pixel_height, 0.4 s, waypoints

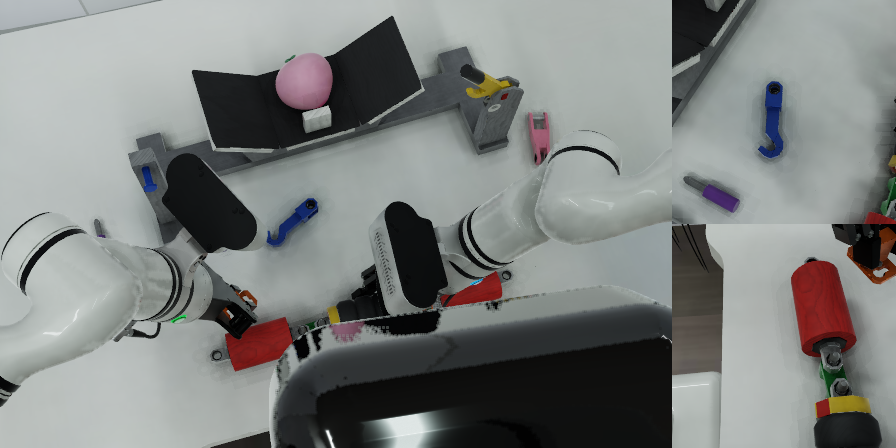R 37 895 251, -49 87 -10, -21 -1 98, 41. L -102 841 248, 24 95 21, 68 -1 -73, 17. Camera 922, 0 93 37, 100 0 0

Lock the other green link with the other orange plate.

R370314027500500500459 L286308080502532496483
